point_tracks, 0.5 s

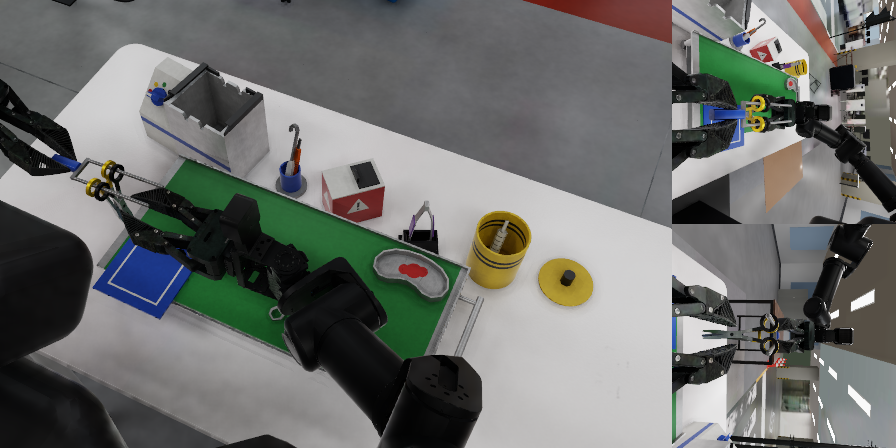R -292 -23 1003, -90 -37 22, 43 -76 48, 25. L -377 -84 982, 82 56 14, -43 76 -49, 14. Camera 1007, 0 -55 -83
0: (204.0, 239.7, 0.977)
1: (122.7, 220.0, 0.992)
2: (140.7, 196.3, 1.014)
10: (-9.1, 113.8, 0.964)
11: (59.2, 172.4, 0.973)
12: (74.3, 155.1, 0.990)

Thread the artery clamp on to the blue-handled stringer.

0: (232.0, 252.0, 0.966)
1: (149.2, 232.1, 0.981)
2: (167.1, 207.6, 1.003)
10: (-9.1, 113.8, 0.965)
11: (62.4, 168.8, 0.977)
12: (71.3, 158.6, 0.987)
